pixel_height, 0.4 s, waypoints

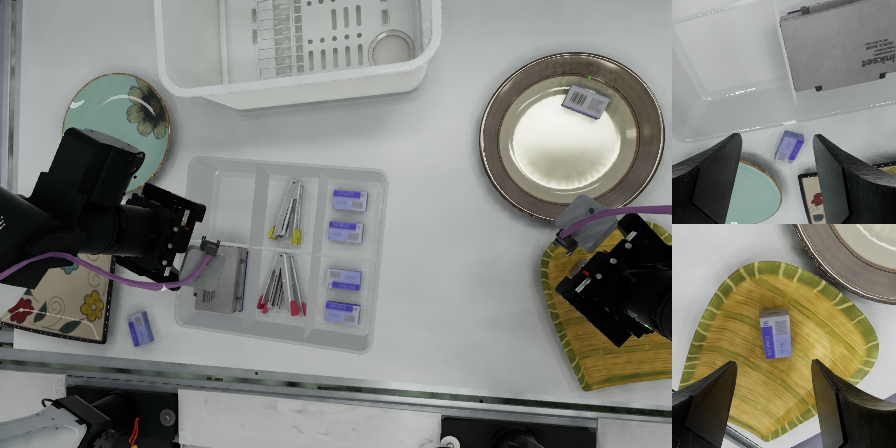R 201 624 -57, -28 93 25, 67 0 74, 59. L -344 598 4, 25 96 -9, -34 0 -94, 56. Camera 707, -20 98 2, 98 20 0

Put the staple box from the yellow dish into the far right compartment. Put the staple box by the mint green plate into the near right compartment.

R608280083500500500501 L134217063500526501503
